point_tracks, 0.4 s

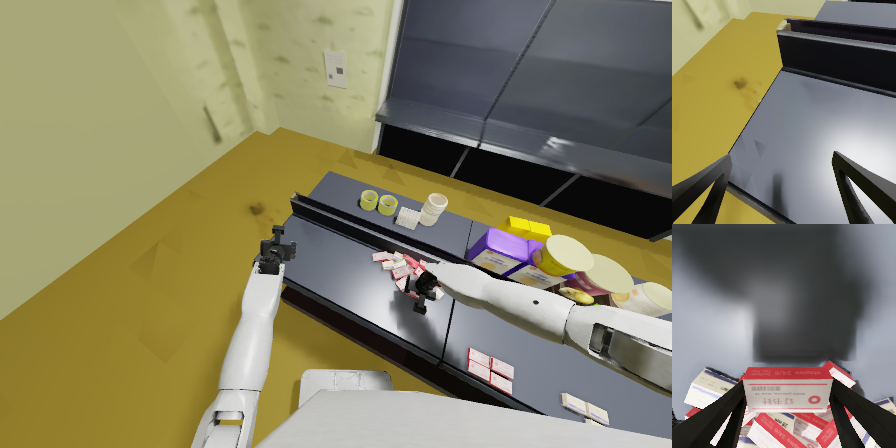R 333 288 895, 1 58 81, -94 -28 21, 68. L -228 81 896, -6 -29 96, 99 11 9, 89. Base. Camera 955, 0 -58 -82
0: (425.5, 282.7, 0.797)
1: (426.8, 296.7, 0.885)
2: (405.4, 289.4, 0.904)
10: (275.4, 255.7, 0.781)
11: (294.6, 244.6, 0.901)
12: (268.1, 242.0, 0.891)
base: (0.000, 0.000, 0.000)

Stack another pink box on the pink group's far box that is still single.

0: (430.3, 277.6, 0.762)
1: (430.4, 293.5, 0.849)
2: (409.3, 283.9, 0.872)
